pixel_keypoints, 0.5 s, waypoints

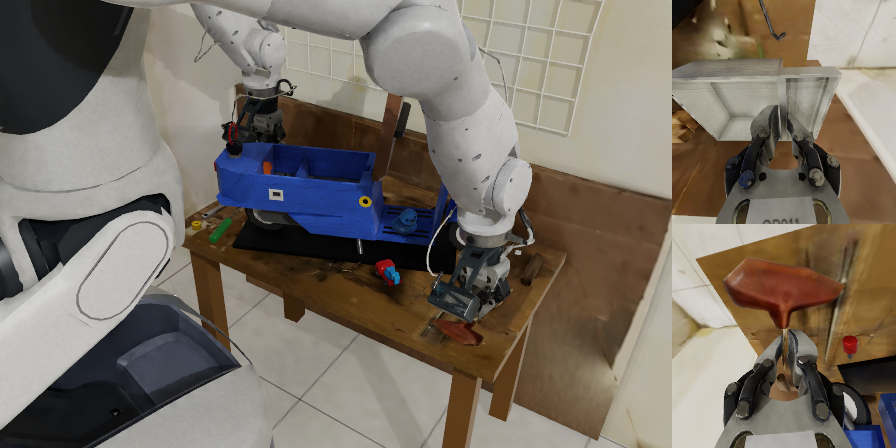R 234 144 992, 7 85 51, -73 -31 61, 4. L -150 -152 1373, 2 84 55, -83 -29 47, 8. Camera 684, 0 -84 -55

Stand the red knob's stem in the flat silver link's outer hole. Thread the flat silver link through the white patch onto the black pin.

R647542499657643490630624507 L429323500426395503441402497
